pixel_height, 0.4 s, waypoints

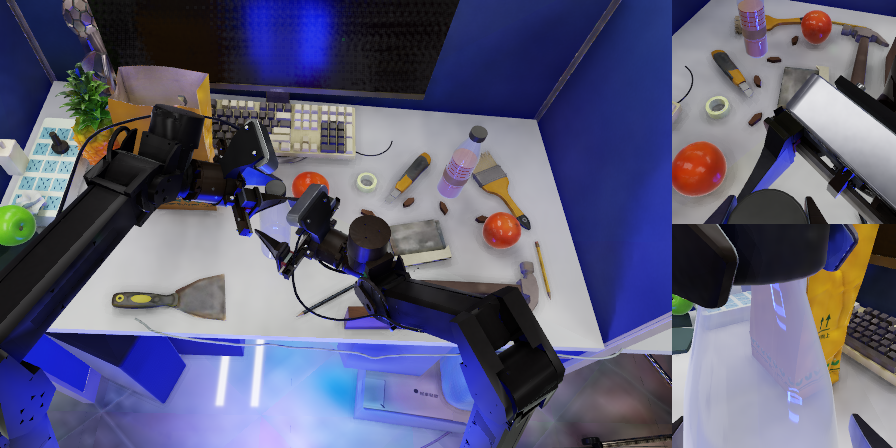R -32 688 415, -86 10 50, 50 0 87, 76. L -31 605 414, 82 50 26, 31 -1 -95, 32. Camera 846, 9 86 51, 99 -10 0

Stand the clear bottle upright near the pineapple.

R285223158500499500501 L276192240499500500468
